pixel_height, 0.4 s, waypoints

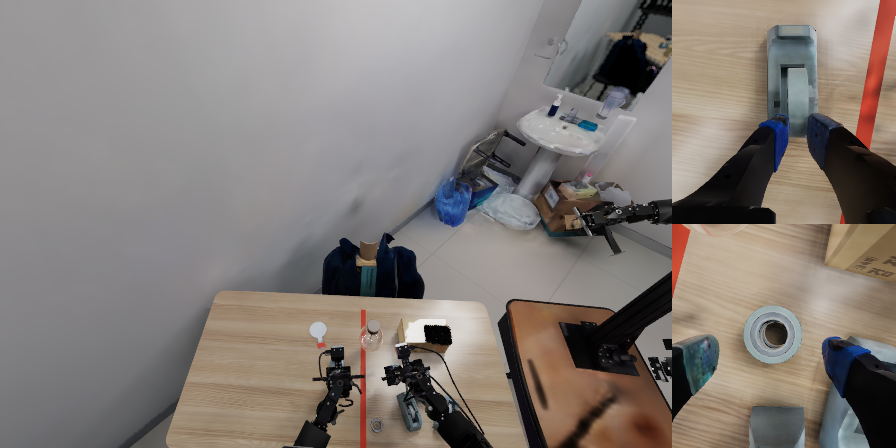R 219 1198 420, -11 85 52, 98 -1 21, 64. L 1 1167 388, -2 90 45, 100 0 6, 12. Camera 1278, 0 73 69, 100 1 0

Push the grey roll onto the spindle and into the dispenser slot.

R398368070496503500502 L338374111500500500488
